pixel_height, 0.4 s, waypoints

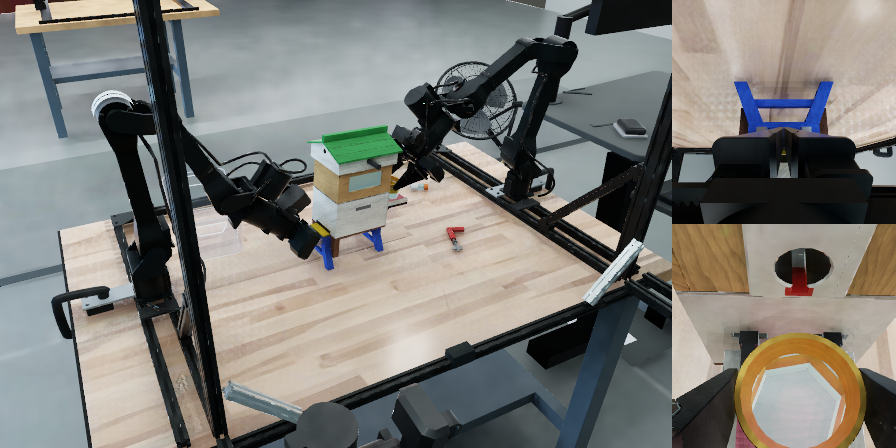R 125 588 1145, -65 65 -39, -53 -2 85, 47. L -56 667 1031, 65 64 41, -54 0 84, 0. Camera 731, 0 52 85, 100 0 0

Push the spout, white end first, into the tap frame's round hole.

R391182143500500500515 L311237064500500500501
